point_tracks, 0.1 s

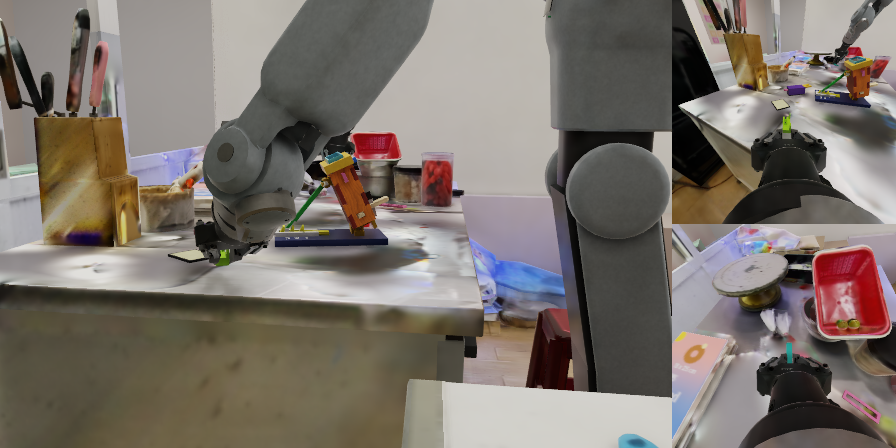R -13 -124 1657, -15 68 72, 99 12 9, 14. L -159 49 881, -29 35 89, 94 -6 33, 19. Camera 236, 0 -98 -18
0: (337.7, 141.4, 1.571)
1: (324.6, 175.8, 1.656)
2: (337.2, 177.5, 1.659)
10: (234.6, 229.5, 0.774)
11: (236.3, 257.8, 0.888)
12: (208.4, 260.0, 0.875)

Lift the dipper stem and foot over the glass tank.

0: (338.4, 136.6, 1.552)
1: (326.4, 172.7, 1.634)
2: (333.9, 174.3, 1.635)
10: (233.6, 207.2, 0.771)
11: (228.4, 238.3, 0.882)
12: (214.0, 239.2, 0.875)
